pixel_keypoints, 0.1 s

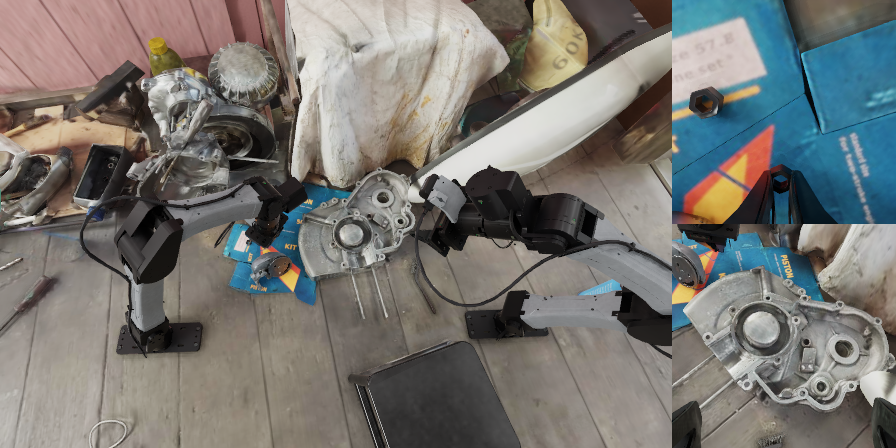R 177 -16 716, -60 -8 80, 46 -85 26, 85. L -190 33 987, -19 34 92, 53 -75 39, 11. Camera 936, 1 -44 -90

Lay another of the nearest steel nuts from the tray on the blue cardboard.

R643495500579520501597458499 L432502514433521510429528514
